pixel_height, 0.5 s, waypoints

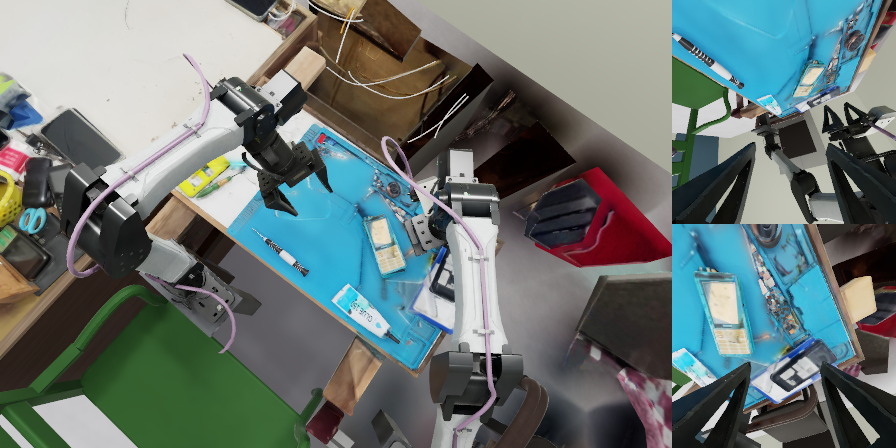R 197 861 191, 1 100 2, 94 -2 34, 70. L -45 769 238, 50 75 -43, 82 -26 50, 72. Camera 963, 0 97 24, 100 0 0

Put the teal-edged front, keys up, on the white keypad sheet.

done
